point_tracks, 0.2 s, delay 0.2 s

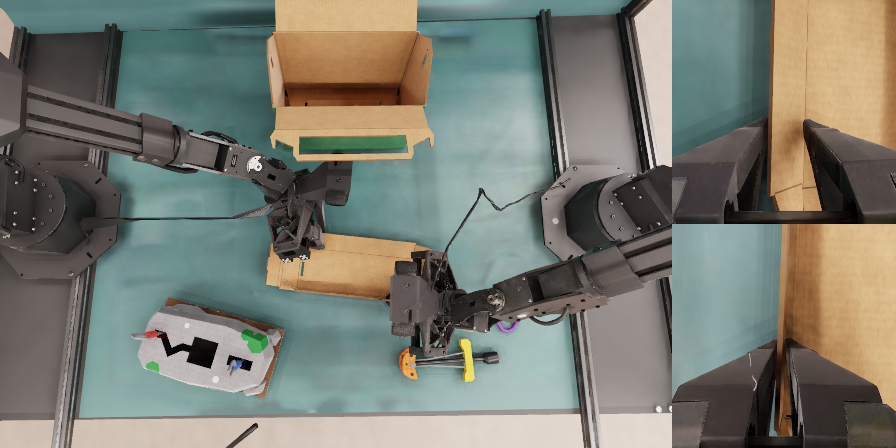R 97 127 648, -55 14 82, 6 -98 21, 2. L -27 24 670, 44 52 73, -5 83 -56, 18. Camera 681, 2 -19 -98
0: (451.0, 302.1, 0.549)
1: (393.7, 307.0, 0.646)
2: (394.1, 293.4, 0.650)
10: (282.4, 198.2, 0.583)
11: (319.2, 247.3, 0.660)
12: (320.9, 228.6, 0.681)

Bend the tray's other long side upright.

0: (450.8, 301.3, 0.551)
1: (394.0, 305.2, 0.648)
2: (394.4, 293.0, 0.652)
10: (279.5, 204.8, 0.580)
11: (316.2, 249.5, 0.662)
12: (317.4, 239.6, 0.673)
